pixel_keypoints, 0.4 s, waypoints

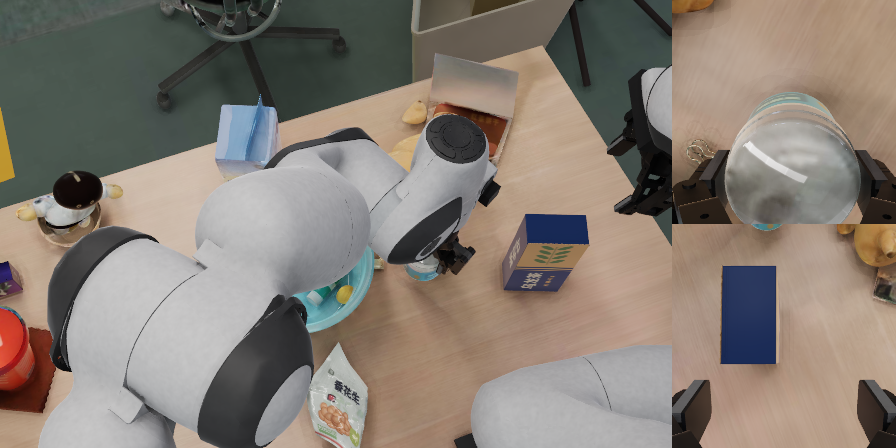R 362 -58 1063, -31 39 87, 3 -91 42, 75. L 130 40 1226, -1 41 91, 75 61 -27, 60. Camera 1219, 0 -42 -91

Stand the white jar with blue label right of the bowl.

R844365492784483492774384492 L600491523602555525582530517
